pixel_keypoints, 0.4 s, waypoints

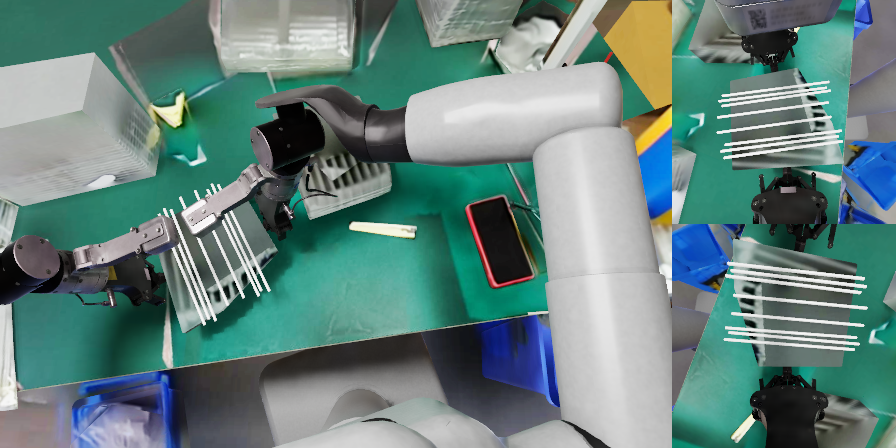R -117 1 820, -23 43 87, -52 -81 26, 0. L -304 94 804, 35 15 93, 36 89 -28, 0. Camera 860, -5 -28 -96

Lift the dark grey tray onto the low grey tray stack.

R450439498442499497437486497 L285553500341569499338553499
